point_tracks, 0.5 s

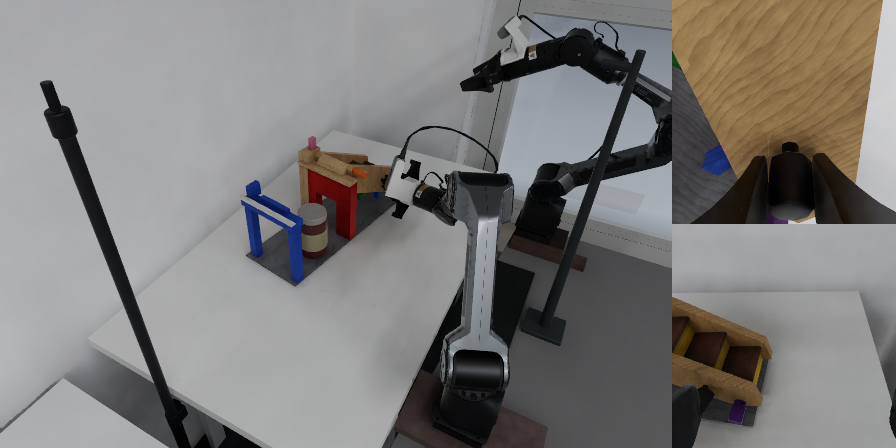R 315 -334 1092, -76 9 64, 50 -54 67, 88. L 135 -105 1215, -51 -31 80, 30 -94 -17, 19. Camera 775, 0 -78 -63
0: (526.8, 62.0, 1.015)
1: (466.0, 86.5, 1.056)
2: (480.6, 70.7, 1.128)
10: (419.6, 195.0, 1.118)
11: (391.4, 175.3, 1.211)
12: (386.5, 190.0, 1.218)

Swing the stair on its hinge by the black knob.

0: (526.8, 62.0, 1.015)
1: (466.0, 86.5, 1.055)
2: (480.6, 70.8, 1.128)
10: (418.6, 198.6, 1.118)
11: (390.7, 179.1, 1.211)
12: (385.1, 192.0, 1.215)
